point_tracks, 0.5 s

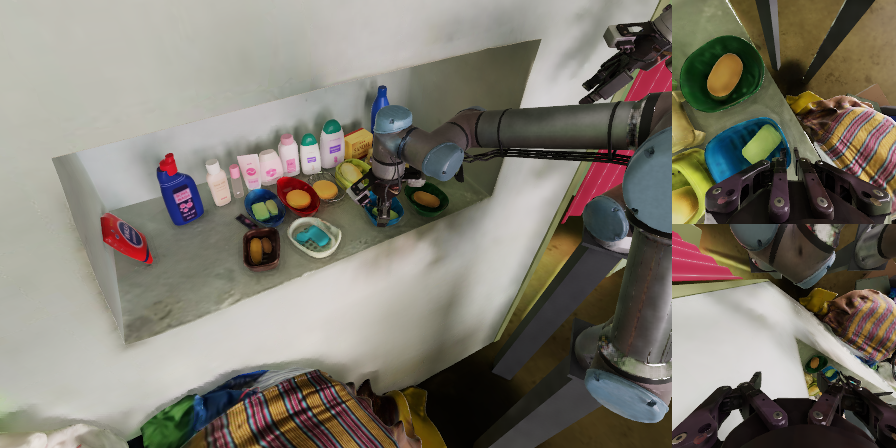R 574 -296 869, -41 43 80, -49 63 -60, 88. L 121 -8 996, 0 68 73, -7 73 -68, 14. Camera 757, 0 -68 -73
0: (637.5, 55.9, 0.773)
1: (584.9, 87.3, 0.901)
2: (580.5, 107.2, 0.837)
10: (385.6, 186.9, 0.908)
11: (381.3, 225.6, 0.984)
12: (381.2, 216.5, 1.007)

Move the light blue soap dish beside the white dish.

10: (388.1, 178.8, 0.884)
11: (383.4, 217.1, 0.965)
12: (383.3, 211.6, 0.979)
